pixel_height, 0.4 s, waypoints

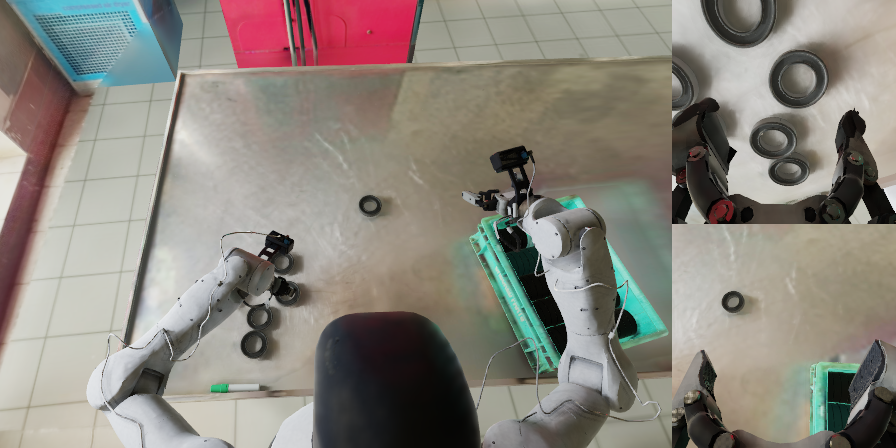R 348 769 511, -28 55 79, 95 3 32, 120. L -171 1009 354, 11 97 22, 90 0 -43, 94. Camera 1096, -1 88 47, 100 1 0

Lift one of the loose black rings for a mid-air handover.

L284288061477506512501
